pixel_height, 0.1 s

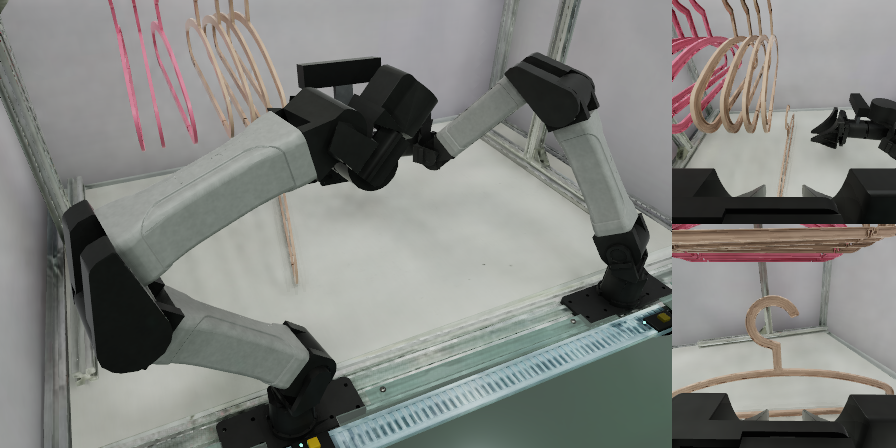R -24 516 914, -99 4 -16, -16 4 99, 37. L -25 344 634, -34 23 91, 94 2 35, 40. Camera 629, 0 58 82, 100 0 0

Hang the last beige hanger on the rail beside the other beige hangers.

R321165129503497505501 L318163285500500500499
